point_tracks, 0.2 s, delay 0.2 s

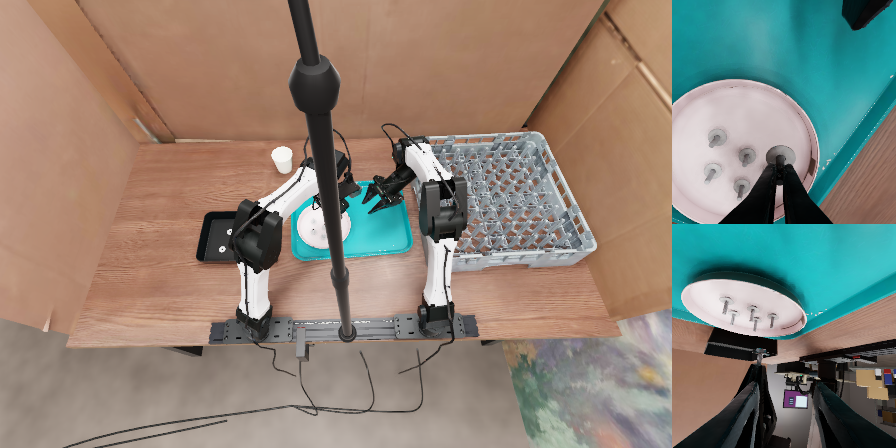R 102 -55 1006, -66 60 45, 50 80 -34, 33. L 6 -33 1017, 26 42 87, 60 63 -48, 3. Camera 989, -2 -49 -87
0: (396.6, 181.5, 0.951)
1: (363.9, 200.2, 1.014)
2: (372.9, 213.2, 0.997)
10: (327.4, 194.9, 0.912)
11: (340.0, 215.9, 1.011)
12: (335.7, 211.4, 1.022)

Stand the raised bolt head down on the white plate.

0: (397.0, 175.5, 0.964)
1: (367.9, 195.9, 1.039)
2: (379.5, 207.4, 1.032)
10: (332.3, 193.2, 0.960)
11: (336.9, 214.3, 1.063)
12: (332.4, 211.0, 1.069)
